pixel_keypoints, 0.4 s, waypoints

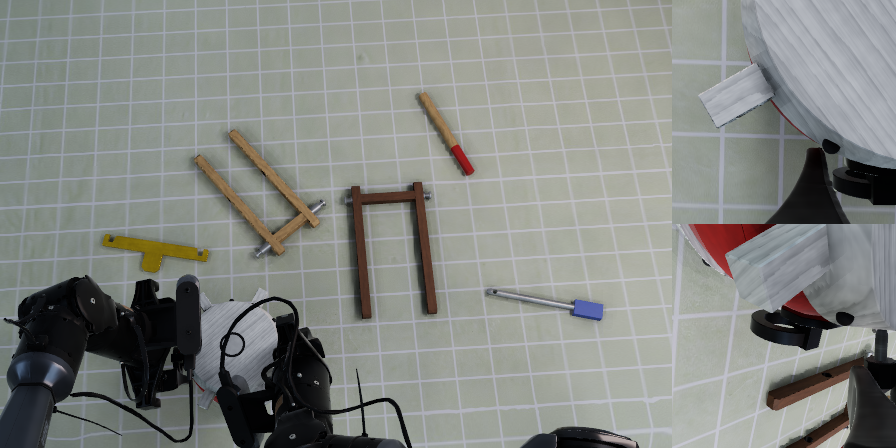R -40 138 983, -4 -38 92, -25 -89 -38, 11. L -186 156 1009, 34 32 88, 9 92 -37, 55. Camera 1074, 0 -37 -93

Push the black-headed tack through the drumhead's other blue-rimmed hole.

R460767502463689500458668504 L290664500346744499345647501
